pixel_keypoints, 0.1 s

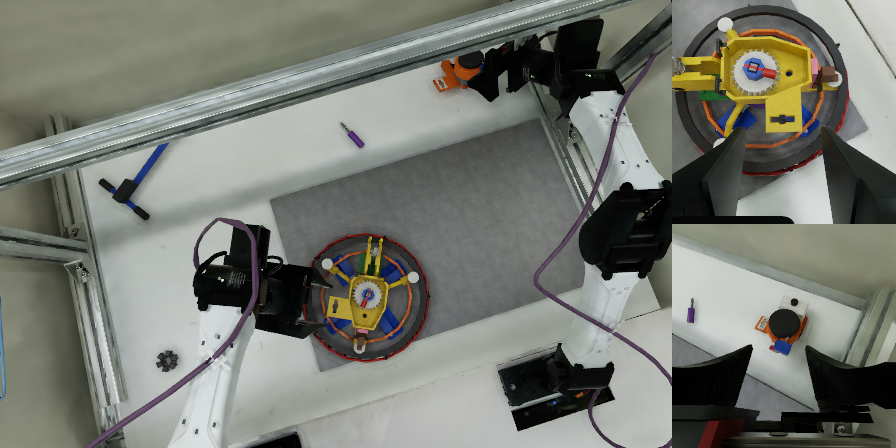R 307 -313 931, -59 -45 67, 75 -62 25, 83. L -29 141 803, 44 23 87, -18 97 -17, 63. Camera 956, 0 -19 -98

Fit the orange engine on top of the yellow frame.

R704290512633287506668242505 L447611500479654500488587499
